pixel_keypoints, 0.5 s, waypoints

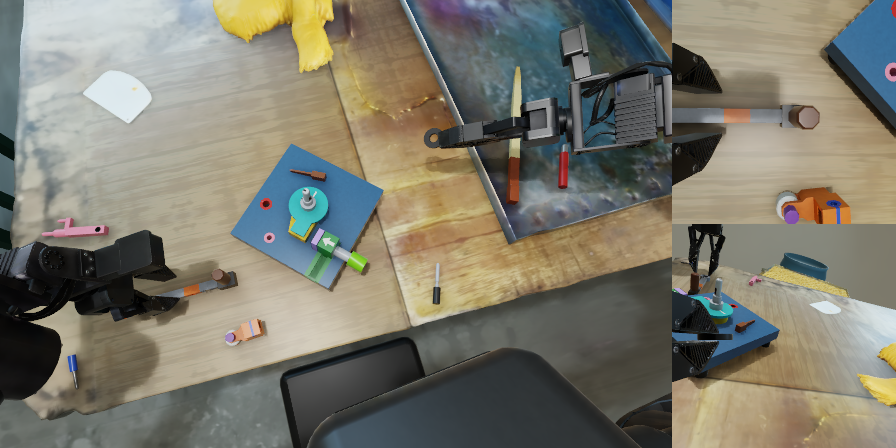R 187 -142 615, -87 6 49, 49 -4 87, 6. L -298 116 650, 24 24 94, 27 91 -30, 37. Camera 709, 0 -32 -95

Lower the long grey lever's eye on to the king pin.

R691354500609372504613375496 L300593559351624549346576550
